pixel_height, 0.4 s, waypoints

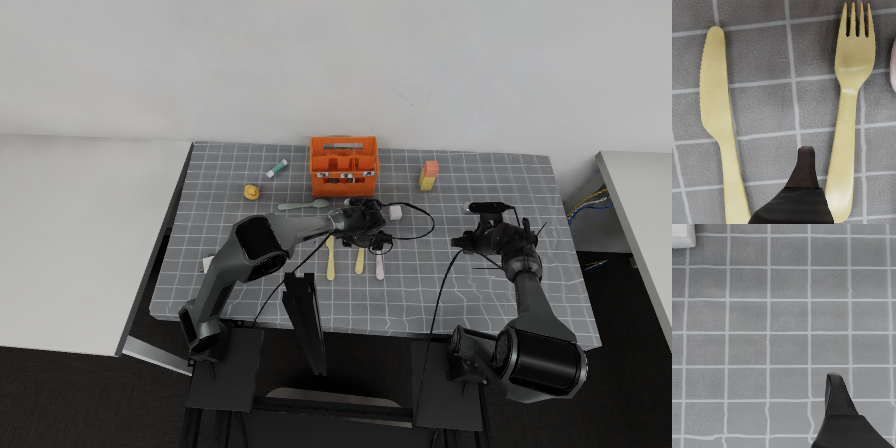R 345 802 395, 2 91 42, 100 -1 -2, 34. L 77 888 432, 3 99 17, 99 -1 -13, 52. Camera 941, 0 87 49, 100 -1 0

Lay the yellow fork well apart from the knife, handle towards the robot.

R473242139500500500499 L362245049500501500499
